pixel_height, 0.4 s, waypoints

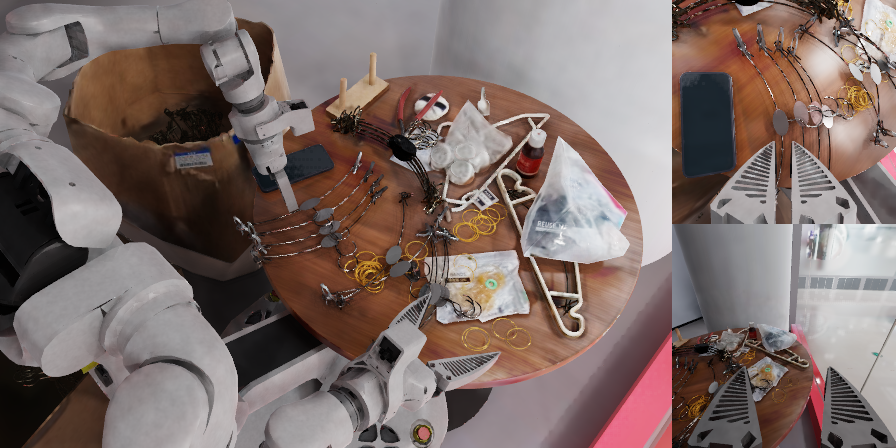R 178 892 466, 69 36 63, 68 -2 -73, 119. L -94 1054 835, 23 96 -14, 34 -21 -92, 22. Camera 1104, 0 80 59, 100 0 0

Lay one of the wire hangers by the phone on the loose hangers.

L293210022505497493499
